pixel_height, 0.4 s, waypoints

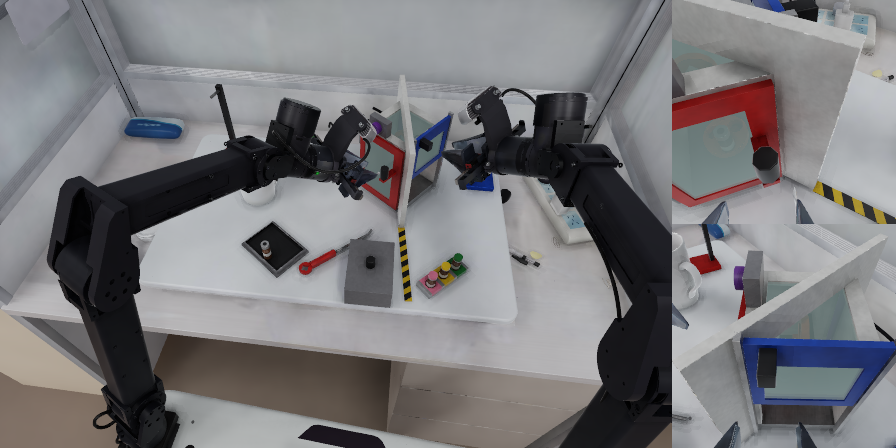R 190 502 557, -61 46 65, 72 -4 70, 28. L 43 551 563, 76 52 38, 45 -1 -89, 31. Camera 710, -2 78 62, 100 2 0

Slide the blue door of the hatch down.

R453150212499500504500 L366170158500501500501
